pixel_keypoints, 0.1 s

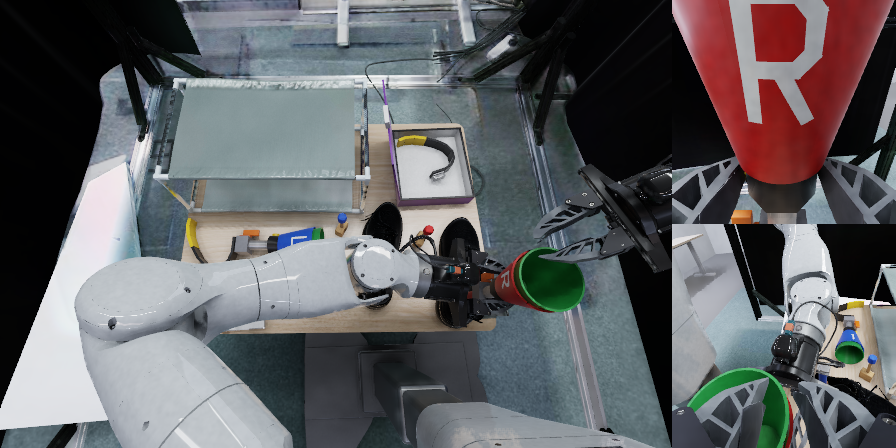R 290 29 424, -80 44 40, -23 -85 47, 25. L 300 113 545, 97 17 16, -11 94 -32, 45. Camera 792, 0 -32 -95

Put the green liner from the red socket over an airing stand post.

R807477523715561518695514522 L606581500669604513668587487
